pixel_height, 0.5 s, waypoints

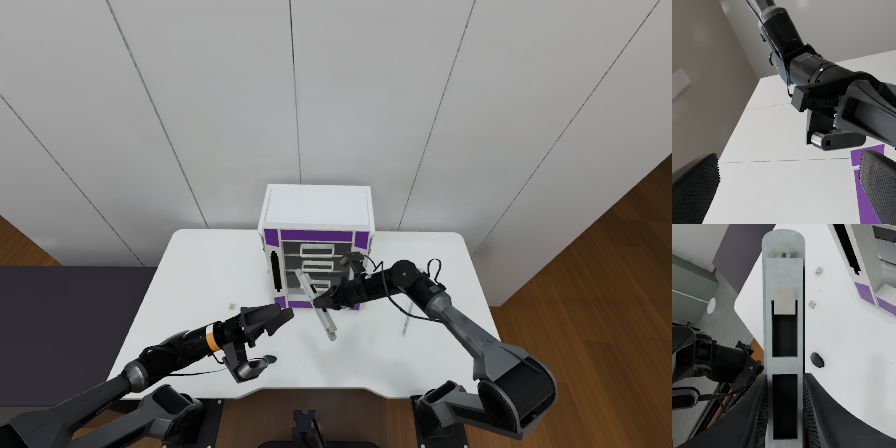R -15 660 313, -82 58 1, 49 69 54, 20. L -95 580 247, 91 -28 30, 19 93 31, 79. Camera 935, 2 76 65, 100 -3 0

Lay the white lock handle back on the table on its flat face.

R326321155533455453480 L282313353499500501501
